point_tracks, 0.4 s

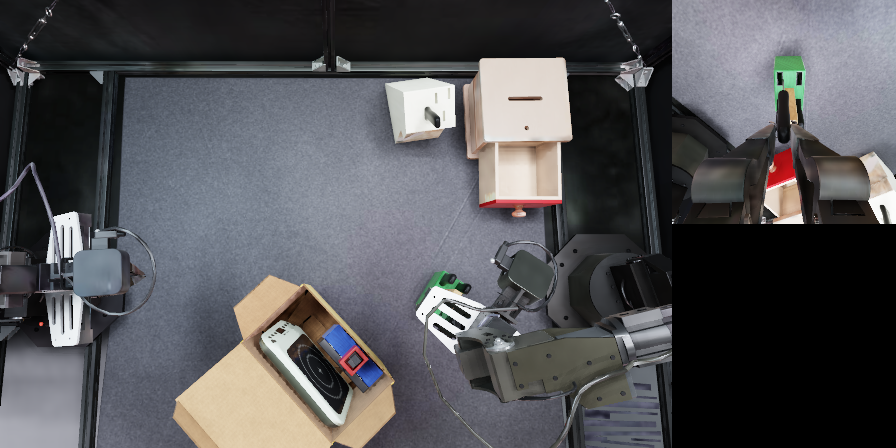R 175 135 646, 8 0 100, -83 -55 7, 10. L -270 70 625, 44 9 89, -10 -98 15, 0. Camera 857, 0 -14 -99
0: (479.5, 341.8, 0.527)
1: (468.8, 325.7, 0.645)
2: (451.0, 314.0, 0.647)
10: (49.7, 276.2, 0.518)
11: (137.5, 268.2, 0.626)
12: (138.0, 282.8, 0.623)

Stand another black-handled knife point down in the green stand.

0: (484.0, 337.8, 0.530)
1: (469.6, 320.7, 0.649)
2: (457.5, 312.9, 0.651)
10: (49.7, 276.1, 0.518)
11: (137.5, 268.1, 0.626)
12: (138.0, 282.8, 0.623)
